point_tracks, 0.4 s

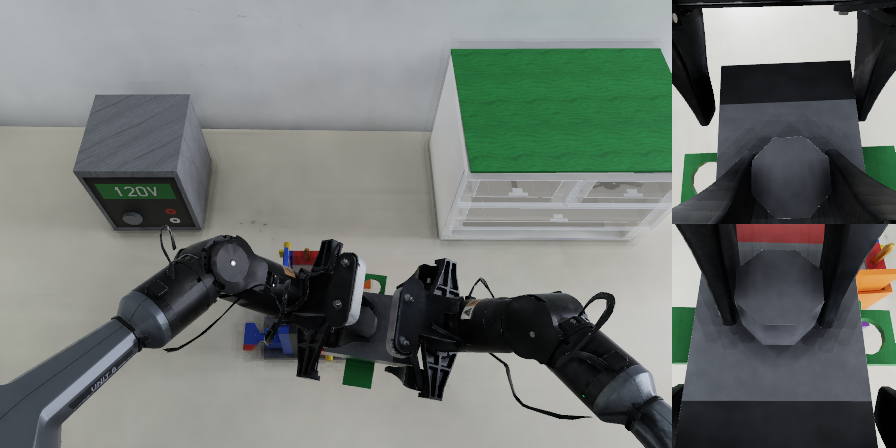R 85 136 698, -52 19 83, 18 -93 32, 99. L 31 123 680, 70 36 62, -17 93 -34, 36. Camera 865, 0 -51 -86
0: (468.4, 326.1, 0.598)
1: (394.6, 375.6, 0.679)
2: (407.6, 284.7, 0.717)
10: (288.8, 295.3, 0.605)
11: (356.9, 343.6, 0.670)
12: (363.9, 299.8, 0.689)

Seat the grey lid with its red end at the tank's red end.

0: (466.7, 327.8, 0.603)
1: (396.2, 362.1, 0.690)
2: (404.6, 302.5, 0.716)
10: (288.8, 295.2, 0.605)
11: (359.2, 329.3, 0.676)
12: (361.7, 313.6, 0.683)
